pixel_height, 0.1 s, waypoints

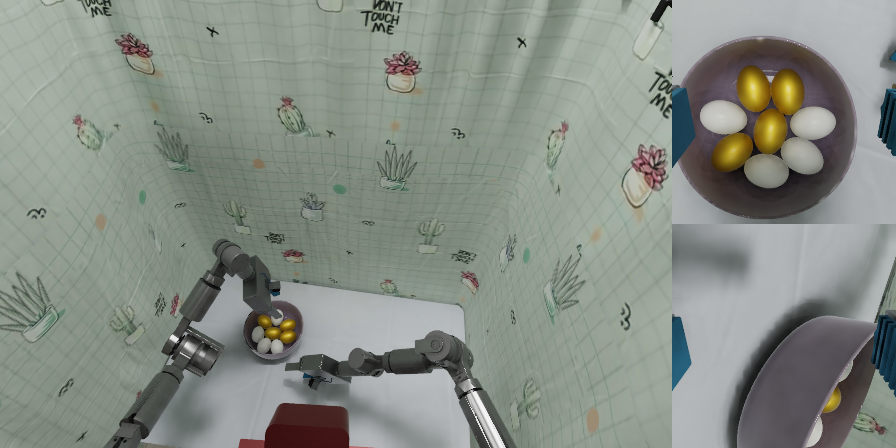R -112 1154 449, -76 62 20, -63 -78 -1, 74. L -181 984 594, 34 94 3, 18 -3 -98, 74. Camera 1223, 1 72 69, 100 -1 0

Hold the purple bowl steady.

R289372072497510509500 L276304239500500500500
